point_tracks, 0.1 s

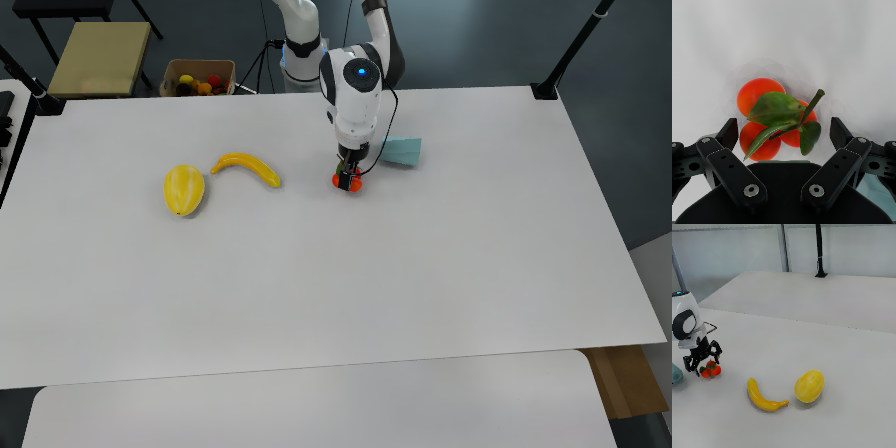R 40 -129 985, -2 44 90, 31 -85 42, 89. Camera 856, 2 -43 -90
0: (353.6, 148.3, 0.877)
1: (344.7, 192.7, 0.962)
2: (356.4, 160.4, 1.008)

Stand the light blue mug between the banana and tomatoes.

0: (377.9, 126.3, 0.826)
1: (361.1, 173.0, 0.914)
2: (370.9, 139.0, 0.958)
